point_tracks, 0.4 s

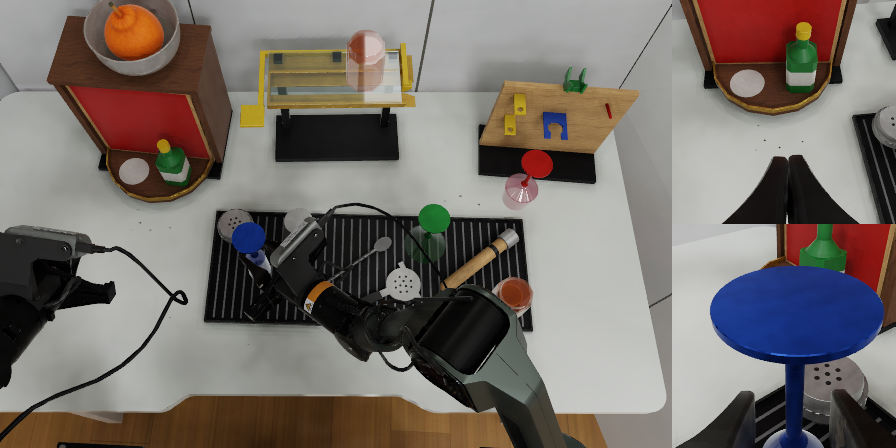R -126 45 958, -73 -45 51, 65 -70 30, 32. L -339 34 792, 11 -52 85, 99 13 -5, 0. Camera 1001, 0 -39 -92
0: (309.7, 291.8, 0.897)
1: (243.6, 264.6, 0.950)
2: (266.5, 240.7, 0.966)
10: (22.4, 309.5, 0.690)
11: (80.5, 251.2, 0.791)
12: (65.4, 249.1, 0.792)

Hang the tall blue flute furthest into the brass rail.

0: (309.0, 289.3, 0.897)
1: (250.1, 255.1, 0.955)
2: (258.9, 245.9, 0.961)
10: (22.3, 309.4, 0.690)
11: (80.5, 251.2, 0.791)
12: (65.5, 249.1, 0.792)
